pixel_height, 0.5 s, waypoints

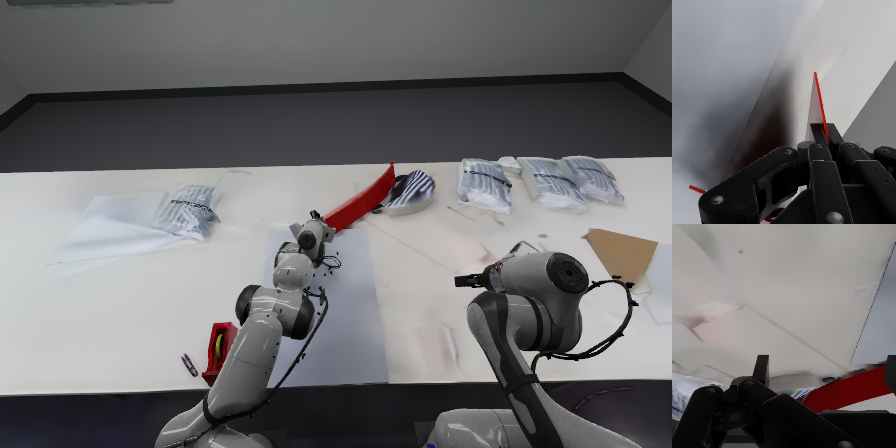R 375 741 418, -2 89 46, -100 0 -4, 89. L -88 1065 940, 10 58 81, -43 -71 56, 7. Camera 1131, -1 76 65, 100 2 0

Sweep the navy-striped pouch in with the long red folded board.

L333221056501532500493
